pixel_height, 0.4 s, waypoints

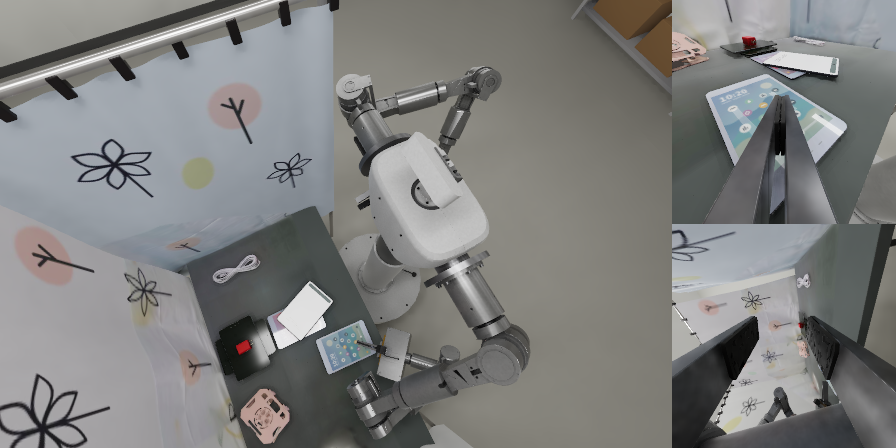R 93 1090 479, -86 14 -49, 21 97 -10, 45. L 92 1256 -21, -89 37 27, 29 1 96, 0. Camera 1302, 0 94 34, 100 0 0

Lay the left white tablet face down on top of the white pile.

R360203212500500500499 L347346027500480499500
